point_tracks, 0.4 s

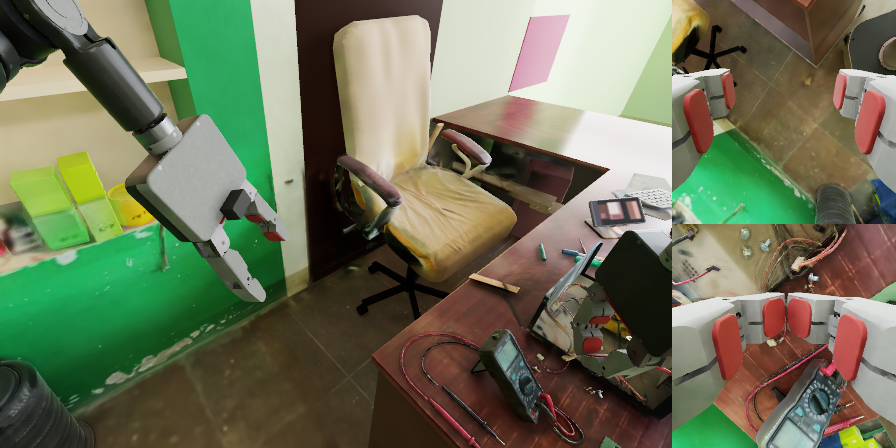R 460 244 583, 8 73 67, -5 68 -73, 8. L -123 73 575, 33 65 68, -24 76 -60, 106. Base. Camera 607, 0 -82 -58
0: (622.8, 323.1, 0.502)
1: (584.4, 350.4, 0.593)
2: (592.4, 365.3, 0.573)
10: (230.2, 220.5, 0.493)
11: (253.5, 295.8, 0.537)
12: (279.7, 237.0, 0.613)
base: (0.000, 0.000, 0.000)

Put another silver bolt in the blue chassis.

0: (620.5, 326.0, 0.498)
1: (587.9, 351.4, 0.589)
2: (590.8, 365.7, 0.572)
10: (230.0, 220.5, 0.493)
11: (253.4, 295.7, 0.537)
12: (279.6, 236.9, 0.613)
